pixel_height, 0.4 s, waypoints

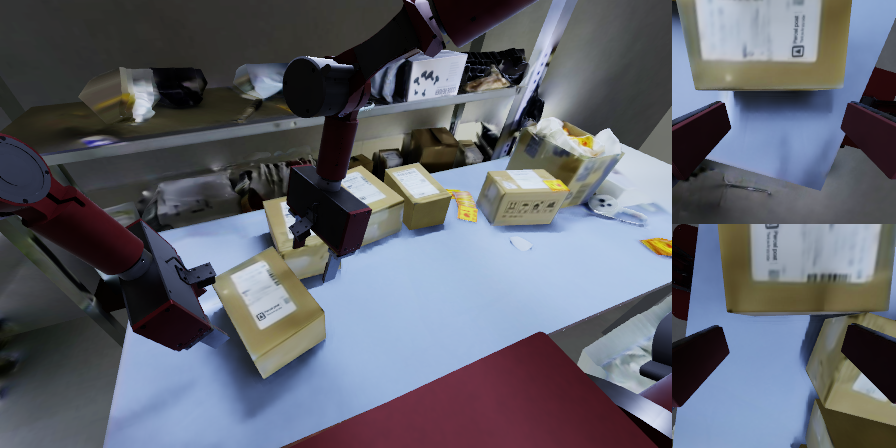R -41 397 355, -20 97 -15, -60 0 80, 92. L -198 396 239, 20 97 16, 60 1 -80, 92. Base. Head -22 42. Camera 556, 0 67 75, 100 0 0

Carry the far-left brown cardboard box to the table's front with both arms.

R312269122499500501499 L214327120499499500499 B500500500
